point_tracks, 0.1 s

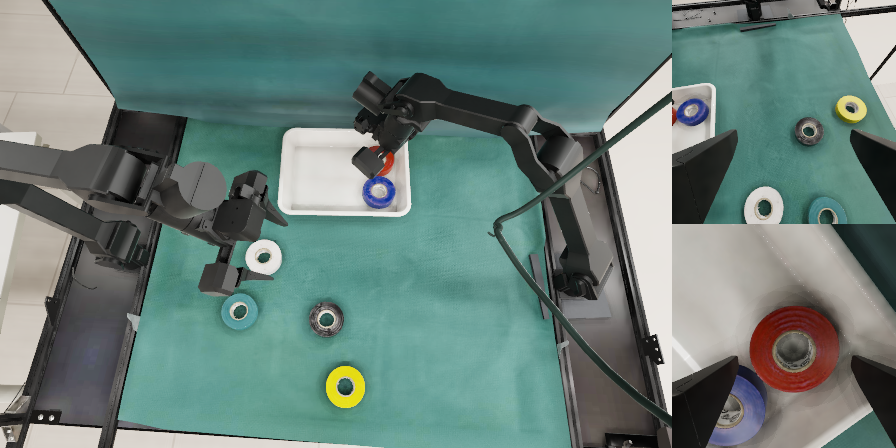R 106 -158 952, -14 27 95, 67 -68 29, 86. L -98 39 641, 70 39 59, -20 91 -36, 86. Camera 865, 1 -38 -93
0: (396.2, 130.7, 0.837)
1: (367.0, 170.6, 0.937)
2: (396.1, 141.5, 0.967)
10: (204.3, 218.7, 0.570)
11: (264.2, 281.9, 0.622)
12: (281.7, 218.4, 0.660)

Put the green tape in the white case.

0: (418.0, 129.5, 0.789)
1: (384.7, 171.7, 0.889)
2: (414.8, 141.0, 0.919)
10: (205.3, 235.5, 0.601)
11: (252.7, 296.4, 0.665)
12: (273.4, 236.8, 0.702)
